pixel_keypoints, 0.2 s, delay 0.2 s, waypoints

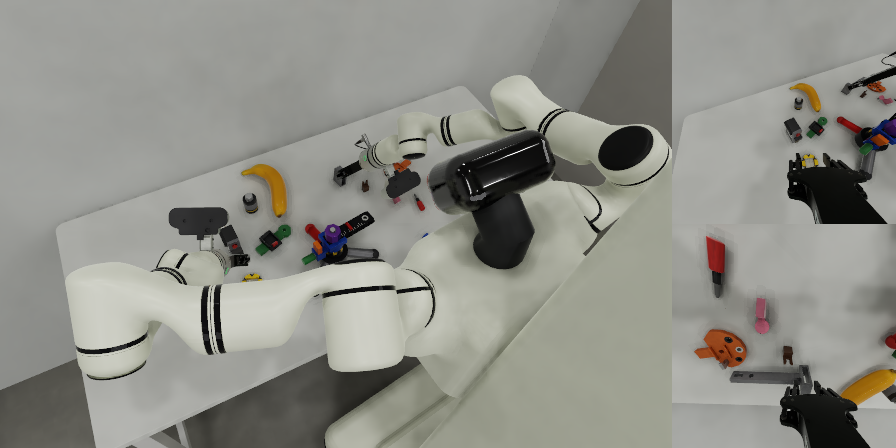R 24 -137 1273, -41 11 91, -79 45 -41, 32. L -221 73 1015, -1 0 100, 100 -3 1, 44. Camera 1035, 0 -56 -83

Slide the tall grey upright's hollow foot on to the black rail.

R528408504513419502501429505 L383558500411551500381552500
